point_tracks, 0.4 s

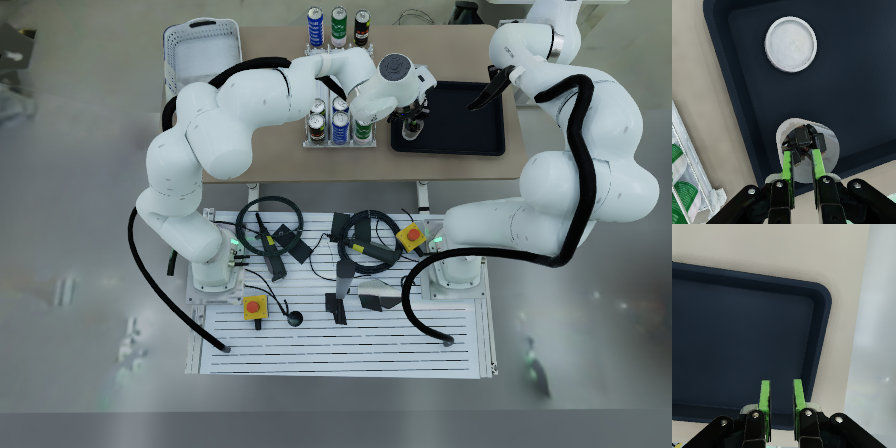R 501 -423 1135, 0 25 97, 100 -8 3, 19. L 233 -330 1174, 28 8 96, 94 17 -29, 20. Camera 1151, 0 -24 -97
0: (518.6, 59.2, 1.019)
1: (493.4, 86.2, 1.135)
2: (506.1, 85.3, 1.136)
10: (405.9, 104.8, 1.059)
11: (416.1, 120.0, 1.168)
12: (403.5, 119.0, 1.179)

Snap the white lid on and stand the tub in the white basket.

0: (518.6, 59.2, 1.019)
1: (493.4, 86.2, 1.135)
2: (506.1, 85.2, 1.136)
10: (408.6, 93.2, 1.034)
11: (418.2, 110.1, 1.143)
12: (405.6, 107.8, 1.154)
